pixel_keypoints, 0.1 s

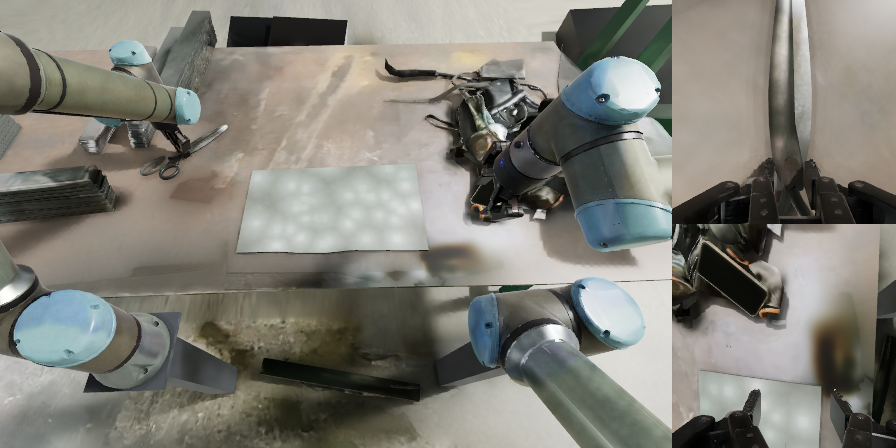R 291 -53 633, 0 28 96, 2 96 -28, 60. L -468 -222 986, 0 51 86, 76 56 -34, 27. Camera 745, 0 -52 -86

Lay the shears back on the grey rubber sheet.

R679420500644434498650486501 L326334473347385480343380472
